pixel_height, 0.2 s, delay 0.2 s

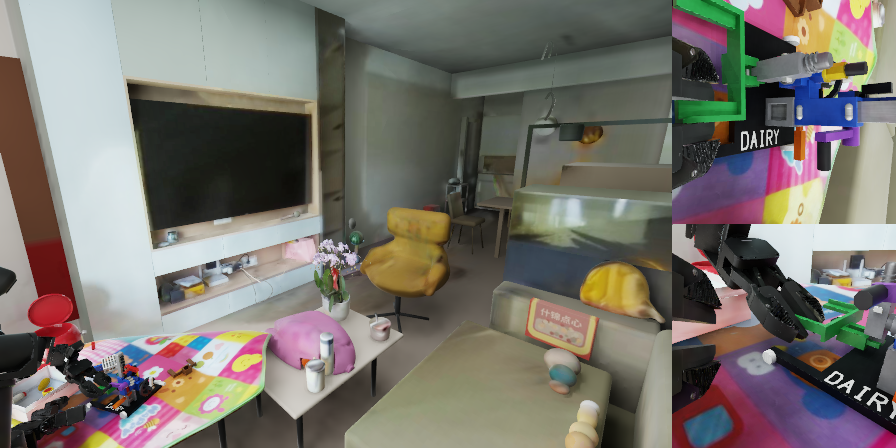R -1012 952 958, -31 45 84, 22 89 -40, 19. L -965 982 1082, 83 51 -23, -26 -2 -97, 18. Camera 1021, 0 24 97, 100 0 0

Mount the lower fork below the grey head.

R065408069500500500499 L106389038498504499482
